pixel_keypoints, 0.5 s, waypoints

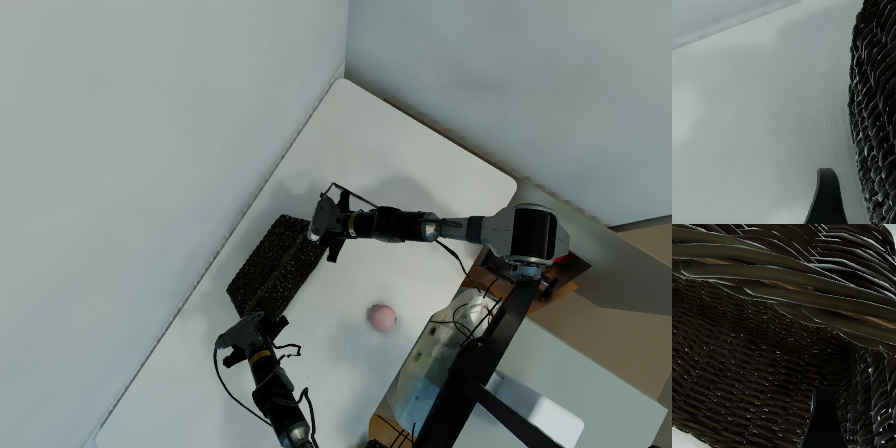R -44 6 947, -66 1 75, 20 -96 19, 48. L -205 230 923, -39 -41 82, 81 -58 10, 48. Camera 1070, 0 -13 -99

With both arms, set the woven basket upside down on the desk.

R502496485484523512489486510 L411683482431636501403659508
